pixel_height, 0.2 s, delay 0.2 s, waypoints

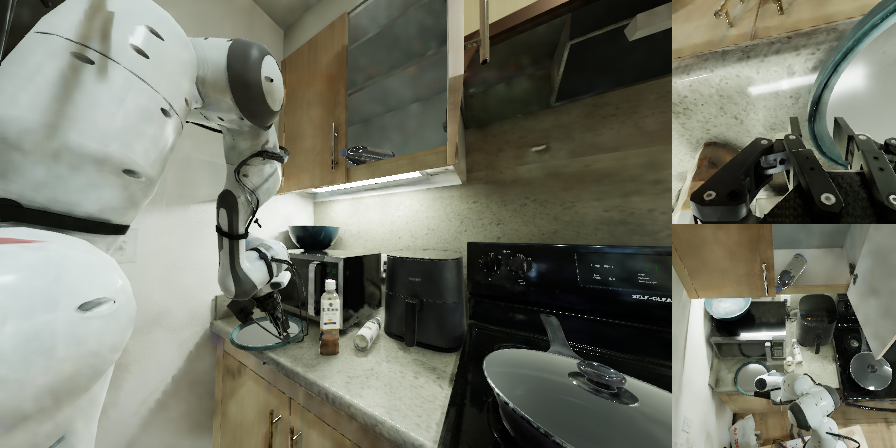R -165 319 688, 32 91 27, -64 0 76, 35. Camera 359, 0 -6 100, 100 -1 0

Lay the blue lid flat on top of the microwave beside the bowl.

R284337031499500500501
